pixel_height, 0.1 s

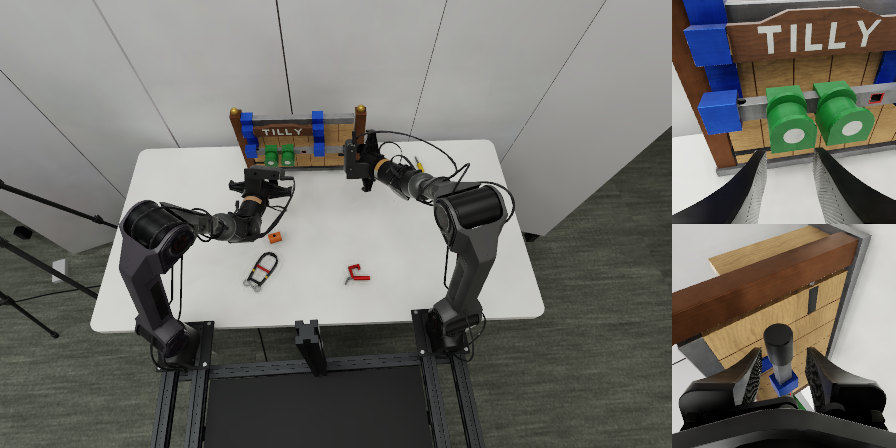R 47 775 634, -49 45 74, -4 84 -54, 38. L -189 789 585, 12 28 95, 99 1 -12, 32. Camera 936, 0 88 47, 100 0 0

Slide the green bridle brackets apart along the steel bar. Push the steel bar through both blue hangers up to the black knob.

R360156172491511524480 L270169160493493501468
